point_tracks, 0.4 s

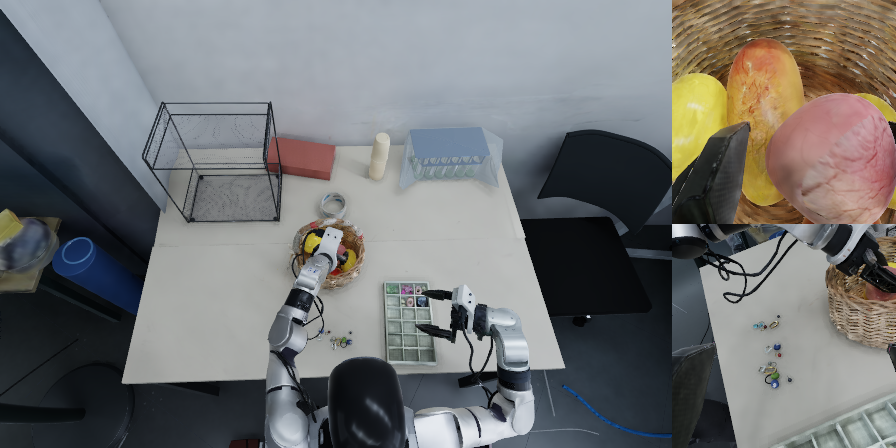R 198 197 828, -93 -10 34, 32 -67 66, 82. L -1 72 1057, 27 -25 93, 92 35 -17, 63. Camera 1056, 1 -48 -88
0: (479.1, 320.9, 0.786)
1: (419.1, 330.0, 0.794)
2: (426.3, 292.8, 0.861)
10: (323.5, 263.2, 0.945)
11: (349.0, 253.9, 1.050)
12: (322.7, 243.7, 1.064)

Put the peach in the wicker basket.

0: (479.0, 320.9, 0.786)
1: (419.0, 330.0, 0.794)
2: (426.2, 292.8, 0.861)
10: (321.0, 278.0, 0.906)
11: (351.1, 260.1, 0.999)
12: (323.5, 248.5, 1.014)
